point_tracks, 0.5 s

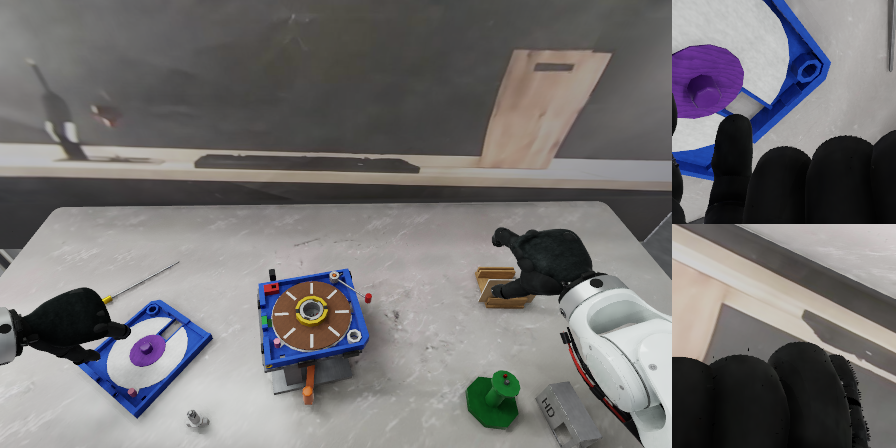R 296 77 621, -37 34 86, -17 89 -43, 67, tips -23 -108 192, -6 -194 204, 2 -129 114, 45 -151 89, 21 -128 75. L -420 220 665, 5 73 68, 52 -60 60, 30, tips -25 141 205, -24 170 193, -16 130 115, -2 131 104, 11 127 98. Camera 711, 1 -72 -70
0: (575.8, 249.4, 0.517)
1: (508.9, 246.0, 0.640)
2: (510.8, 294.2, 0.603)
3: (-0.023, -0.108, 0.192)
4: (-0.006, -0.194, 0.204)
5: (0.002, -0.129, 0.114)
6: (0.045, -0.151, 0.089)
7: (0.021, -0.128, 0.075)
10: (69.5, 307.2, 0.583)
11: (117.7, 334.2, 0.680)
12: (93.1, 356.0, 0.650)
13: (-0.025, 0.141, 0.205)
14: (-0.024, 0.170, 0.193)
15: (-0.016, 0.130, 0.115)
16: (-0.002, 0.131, 0.104)
17: (0.011, 0.127, 0.098)

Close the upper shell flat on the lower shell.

0: (575.7, 249.3, 0.517)
1: (508.9, 245.4, 0.640)
2: (510.8, 294.7, 0.602)
3: (-0.022, -0.108, 0.192)
10: (50.7, 335.8, 0.573)
11: (100.2, 357.4, 0.673)
12: (72.3, 381.8, 0.640)
17: (0.011, 0.127, 0.097)
